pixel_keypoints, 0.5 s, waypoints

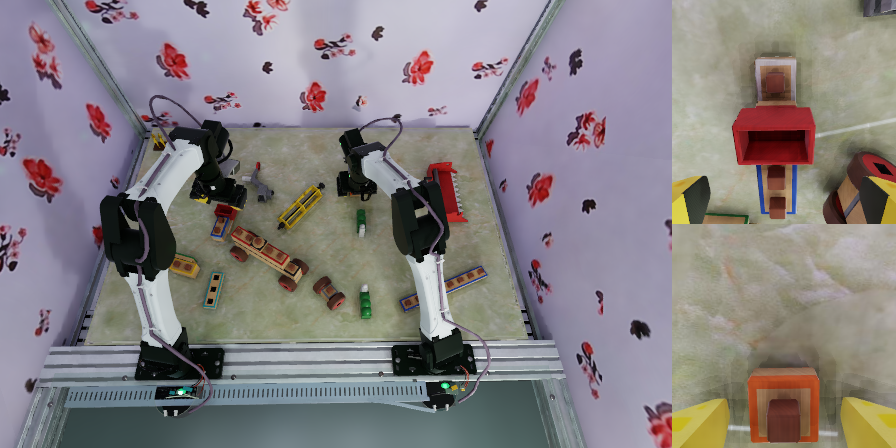R 58 -100 1079, -6 25 97, 99 -8 8, 57. L -305 -57 952, -2 48 88, 98 19 -8, 78. Camera 912, 2 -48 -88

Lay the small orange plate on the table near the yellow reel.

R524429500507453500530450500 L375431507404476506370465505
